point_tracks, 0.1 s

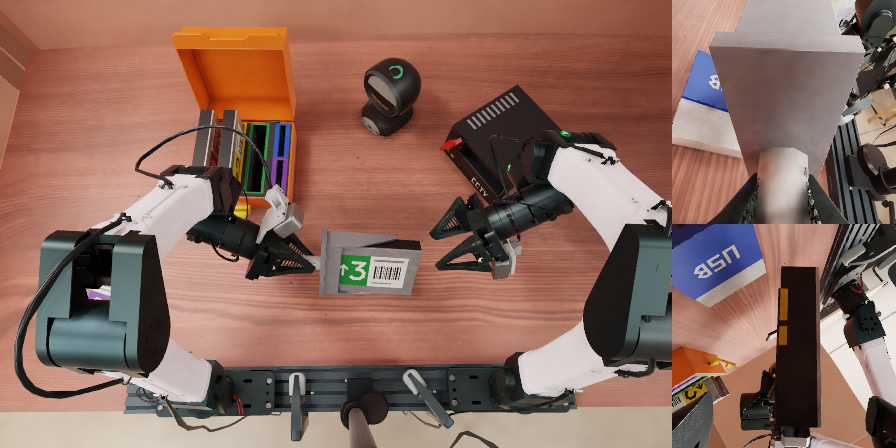R 168 38 649, -81 44 38, -2 64 -77, 72. L -47 64 670, 89 38 27, -3 62 -78, 22. Camera 787, -2 -31 -95
0: (514.7, 214.3, 0.604)
1: (436.1, 229.3, 0.685)
2: (446.5, 268.5, 0.614)
10: (238.6, 235.8, 0.638)
11: (306.5, 271.9, 0.654)
12: (308.7, 254.2, 0.686)

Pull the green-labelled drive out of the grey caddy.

0: (511.0, 217.1, 0.606)
1: (433.1, 233.3, 0.686)
2: (443.7, 271.4, 0.613)
10: (238.6, 235.6, 0.638)
11: (307.5, 266.5, 0.661)
12: (308.4, 258.1, 0.677)
